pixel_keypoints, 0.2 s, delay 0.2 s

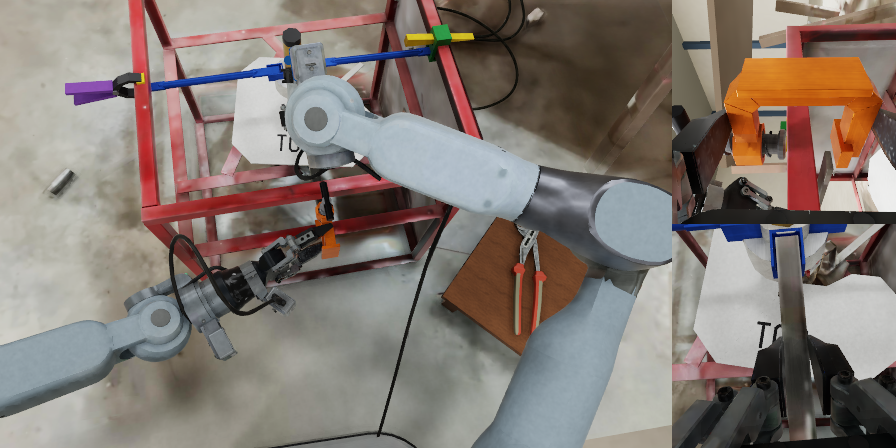R -59 -198 829, -15 -23 96, 98 -17 11, 17. L -13 18 745, 86 -48 21, -5 33 94, 82. Camera 1297, 5 -33 -94

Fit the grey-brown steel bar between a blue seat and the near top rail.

R474332503463337506474335503 L427571500491525475493507527
